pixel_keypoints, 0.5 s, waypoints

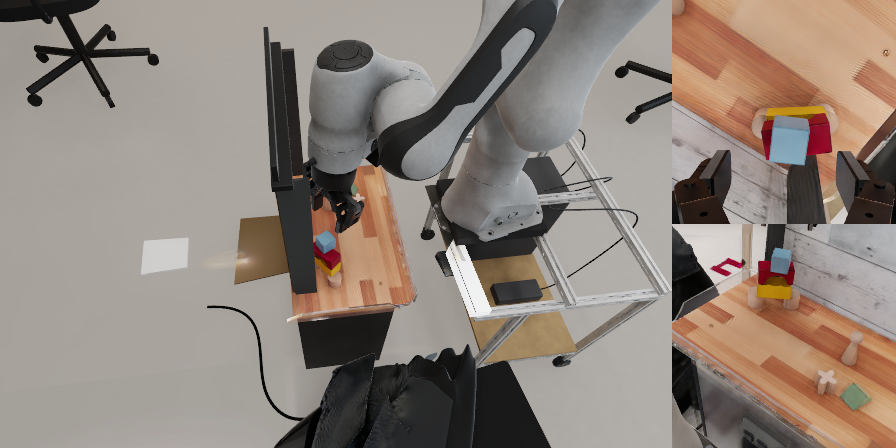R -13 -17 790, -8 60 80, 66 63 -41, 59. Camera 819, 1 -57 -82

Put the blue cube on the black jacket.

R494440527478481527503525519
